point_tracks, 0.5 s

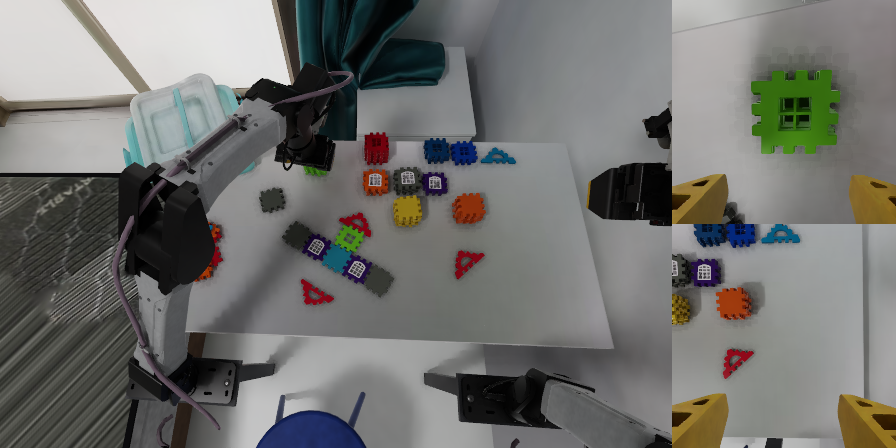R 375 -37 450, 4 -7 100, 100 4 -3, 55. L -61 -141 751, 7 13 99, 98 19 -9, 60. Camera 719, -4 -36 -93
0: (723.7, 195.0, 0.331)
1: (594.5, 194.8, 0.451)
2: (653.6, 197.0, 0.449)
10: (298.5, 138.4, 0.632)
11: (326.0, 162.5, 0.747)
12: (290.3, 156.0, 0.755)

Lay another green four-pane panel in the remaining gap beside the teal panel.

0: (723.7, 194.9, 0.331)
1: (594.2, 194.7, 0.451)
2: (653.9, 196.9, 0.449)
10: (299.2, 133.6, 0.634)
11: (327.8, 156.8, 0.748)
12: (292.0, 151.0, 0.757)
